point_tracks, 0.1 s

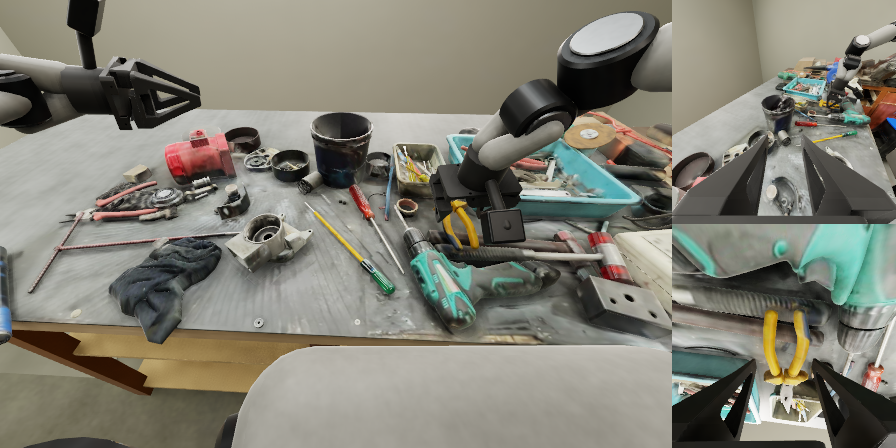R 215 -17 447, 9 56 82, -100 8 6, 68. L -216 -192 384, 91 -14 38, 38 67 -65, 39. Base. Camera 365, 0 -70 -71
0: (486.1, 161.8, 0.349)
1: (485.3, 212.0, 0.445)
2: (433.8, 216.2, 0.450)
10: (88.9, 91.1, 0.338)
11: (191.8, 102.7, 0.365)
12: (191.3, 89.1, 0.403)
base: (0.000, 0.000, 0.000)

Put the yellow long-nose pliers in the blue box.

0: (483.5, 166.4, 0.355)
1: (483.4, 215.0, 0.451)
2: (432.5, 219.3, 0.456)
10: (89.2, 91.4, 0.338)
11: (191.9, 102.8, 0.365)
12: (191.6, 89.2, 0.403)
base: (0.000, 0.000, -0.001)
